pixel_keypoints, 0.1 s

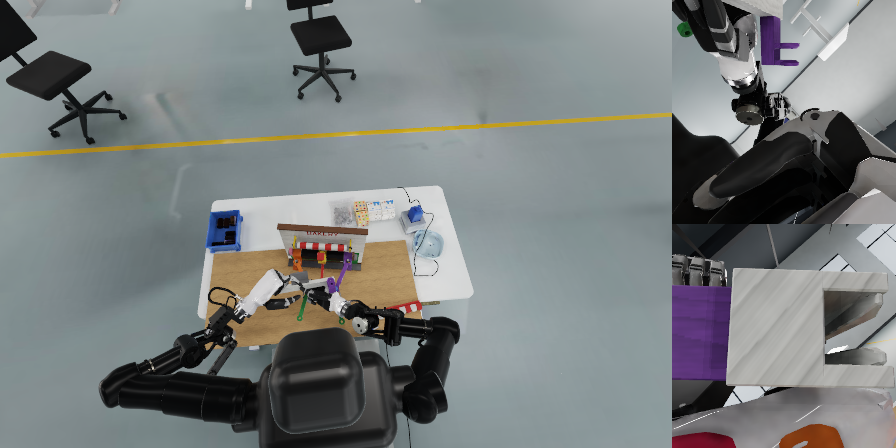R -121 211 1039, -90 -35 -27, -15 -33 93, 22, tips -25 122 188, -26 167 195, -32 130 140, -50 131 137, -69 135 136. L -107 199 905, 95 17 27, 24 -94 -25, 29, tips 25 122 190, 26 172 195, 33 132 138, 50 134 137, 68 137 134. Camera 1314, 0 -49 -87

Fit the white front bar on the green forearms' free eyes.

R496607500465594510465589490t500500500i500500500 L423609531464599510462626504t500501500i500499500
